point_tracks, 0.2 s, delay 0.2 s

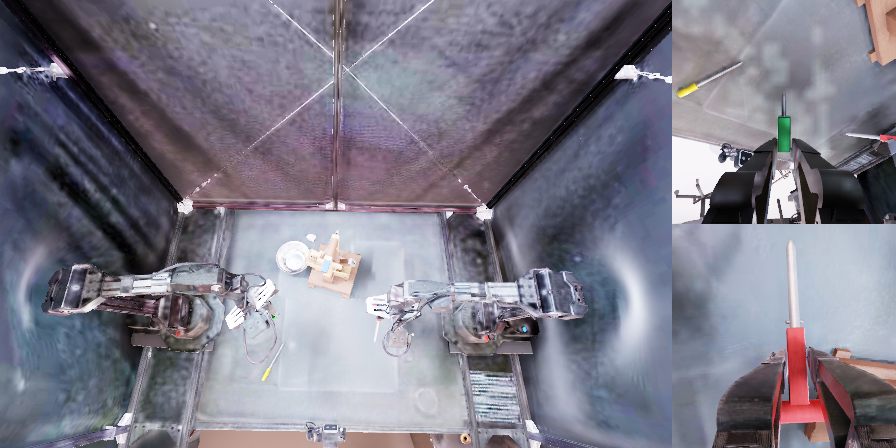R 137 274 982, -19 51 84, -98 -10 -17, 12. L -178 260 906, 46 58 67, 74 -67 8, 10. Camera 1142, 1 -42 -91
0: (394.9, 301.9, 0.882)
1: (386.2, 314.2, 0.985)
2: (376.1, 313.6, 0.980)
10: (244.9, 298.2, 0.826)
11: (276.7, 312.8, 0.907)
12: (268.5, 320.3, 0.905)

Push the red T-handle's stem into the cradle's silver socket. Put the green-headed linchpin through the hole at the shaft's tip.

0: (401.0, 300.2, 0.862)
1: (385.5, 305.4, 0.972)
2: (379.3, 304.4, 0.968)
10: (253.0, 273.8, 0.832)
11: (287.7, 292.7, 0.897)
12: (283.1, 298.4, 0.894)
